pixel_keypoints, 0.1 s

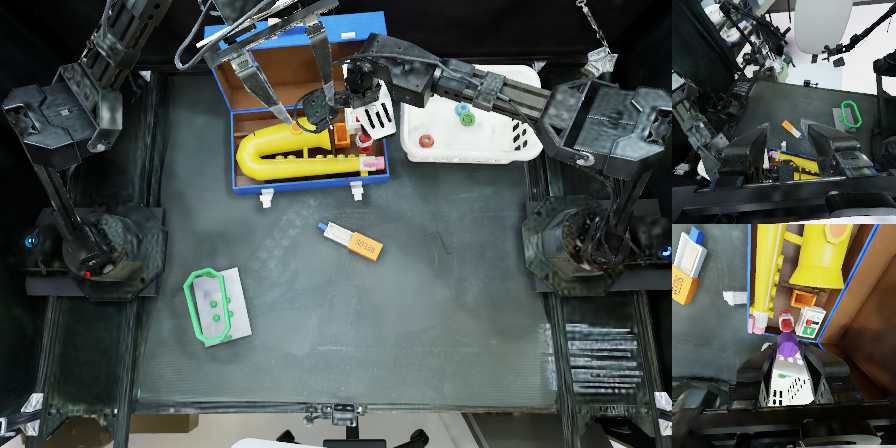R 65 -196 792, 4 20 98, -33 -92 20, 31. L -33 -137 476, 39 83 39, -92 39 10, 46. Camera 860, -2 -22 -98

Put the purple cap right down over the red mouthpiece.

R536302506534358508531345501 L424163500444343500500306499
